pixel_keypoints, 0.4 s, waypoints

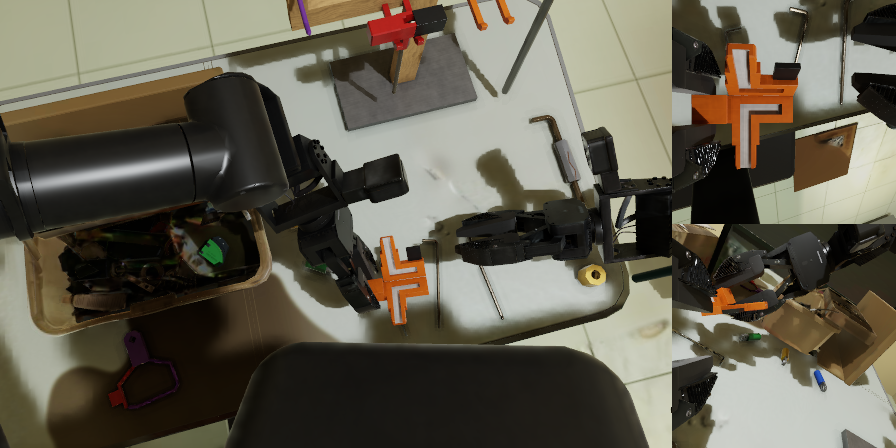R 181 23 725, -94 12 32, 24 -43 87, 41. L 50 94 729, 46 64 62, -1 70 -71, 26. Camera 780, 0 -23 -97

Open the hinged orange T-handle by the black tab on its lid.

R761469475666489548684466533 L495432529519495583520477548
